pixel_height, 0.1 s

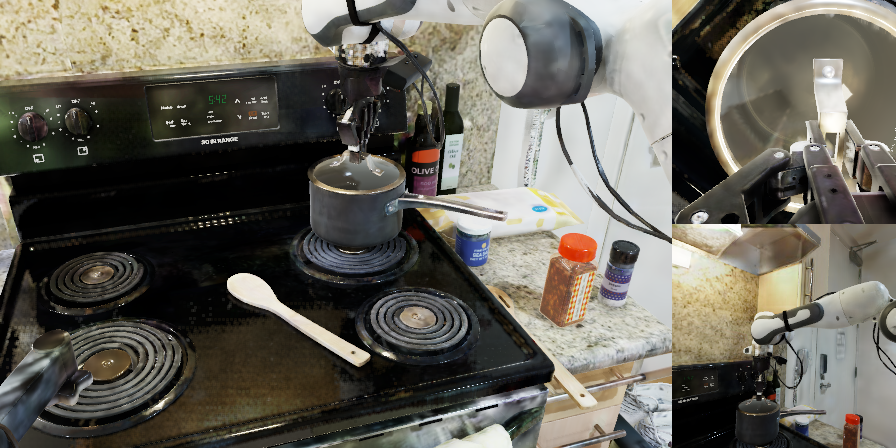R 39 424 1026, -1 100 1, -43 0 -90, 18. Camera 574, 0 48 87, 100 0 0

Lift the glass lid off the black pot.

R358144171499500500483
